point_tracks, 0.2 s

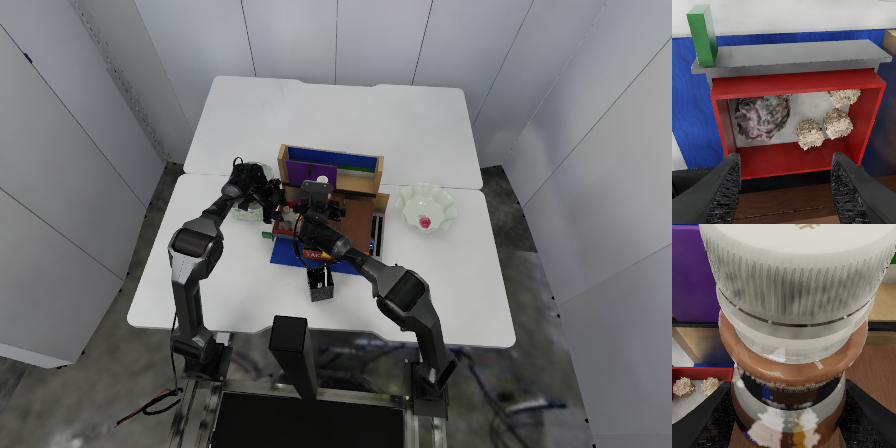R -41 -64 1007, 6 -36 93, 99 10 -3, 53. L -174 -40 1095, 28 42 86, 14 -91 40, 49. Camera 1065, 3 -52 -85
0: (317.3, 215.9, 0.895)
1: (309.5, 201.0, 1.008)
2: (334.3, 203.5, 1.006)
10: (264.2, 192.8, 0.991)
11: (283.6, 202.1, 1.108)
12: (279.2, 221.4, 1.081)

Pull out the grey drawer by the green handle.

0: (317.3, 215.9, 0.895)
1: (316.4, 201.7, 1.008)
2: (327.5, 202.8, 1.007)
10: (269.9, 192.0, 0.999)
11: (287.7, 199.8, 1.118)
12: (283.7, 219.4, 1.093)
